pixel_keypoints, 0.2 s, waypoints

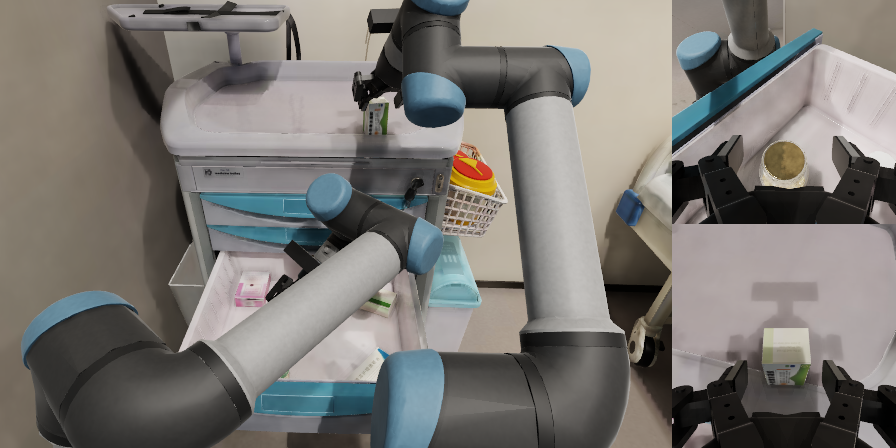R 85 -231 796, -16 22 96, 97 -13 19, 60. L -111 203 760, -63 77 -6, -61 -45 65, 70. Camera 1270, 0 -83 -56

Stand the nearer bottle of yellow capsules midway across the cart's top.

R572247436531309446569305446 L481589500427644500453690500
